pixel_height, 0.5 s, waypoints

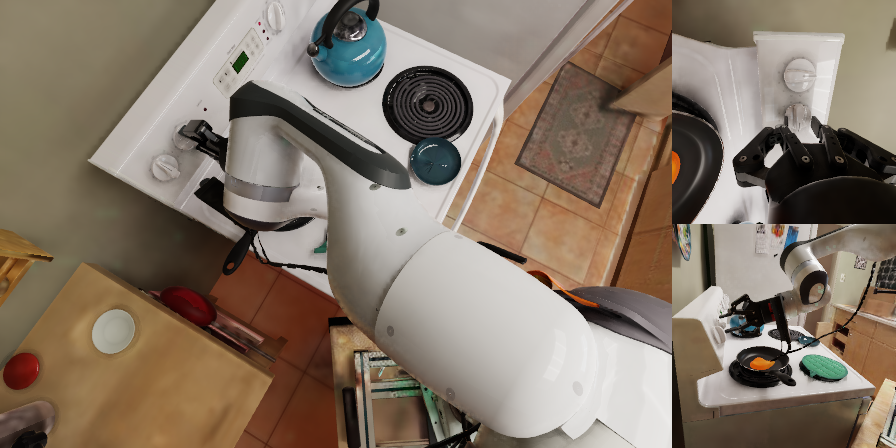R -271 554 296, -82 33 46, -29 -94 17, 44. Camera 749, 1 97 22, 100 -1 0

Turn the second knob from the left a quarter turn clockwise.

R203143203500500500499
